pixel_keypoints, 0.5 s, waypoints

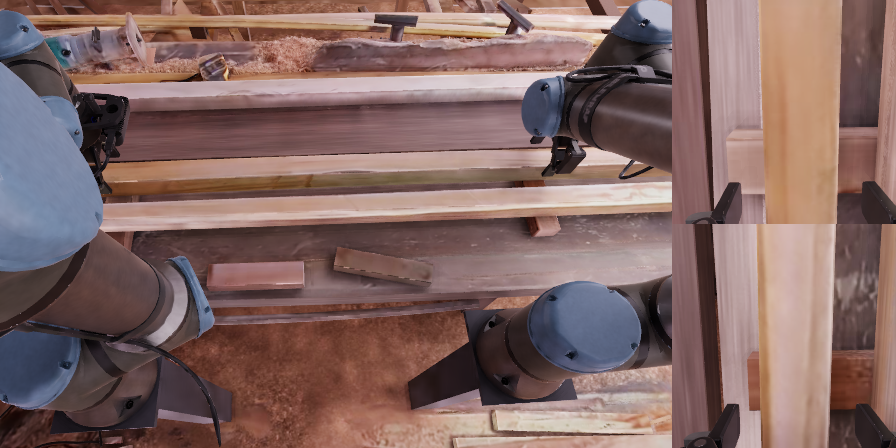R 415 -134 838, -3 46 89, 6 89 -46, 77. L -432 -97 794, -3 46 89, 7 89 -46, 79. Camera 757, 3 -46 -89

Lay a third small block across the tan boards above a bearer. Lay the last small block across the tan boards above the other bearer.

R704323275668362315673439297 L281353274308474298320388317
